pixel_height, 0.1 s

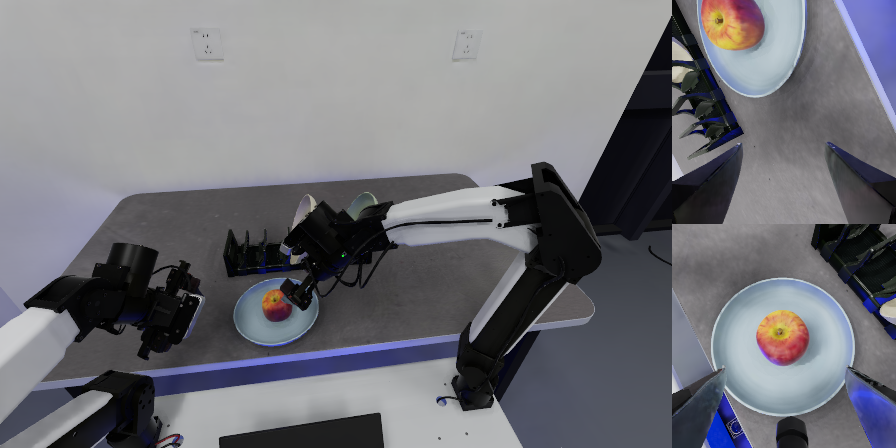R -79 491 481, -57 78 27, 42 0 91, 87. L -281 506 422, 21 79 58, -33 61 -72, 60. Camera 627, 0 58 82, 100 0 0

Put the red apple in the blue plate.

done
